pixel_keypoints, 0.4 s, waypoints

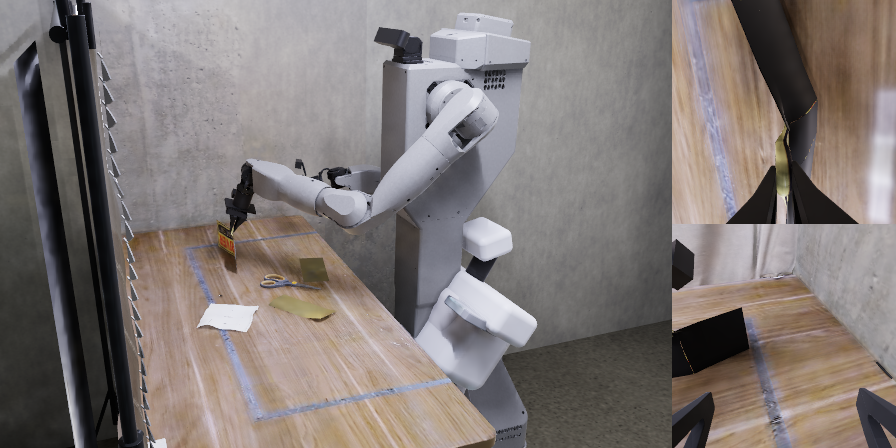R -196 -113 2349, -97 26 4, -5 -34 94, 89. L -348 15 2184, -34 86 38, 91 21 35, 9. Camera 874, 0 -94 -34

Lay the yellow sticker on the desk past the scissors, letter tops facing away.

R478441500446461500447447500 L411463501406511501400510503
